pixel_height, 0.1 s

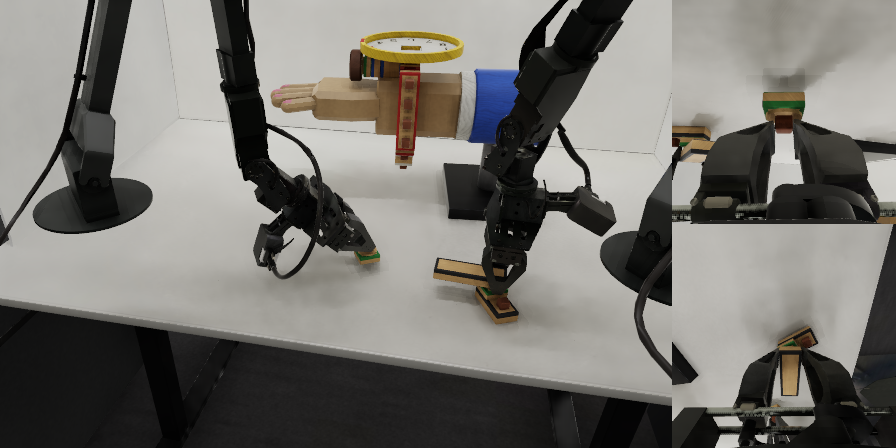R 217 429 579, 1 100 2, -29 2 -96, 31. L 40 428 664, 68 70 20, -29 0 96, 12. Camera 476, 0 52 86, 100 0 0

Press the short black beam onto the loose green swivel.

R499275047499500500469 L364240047500500500488
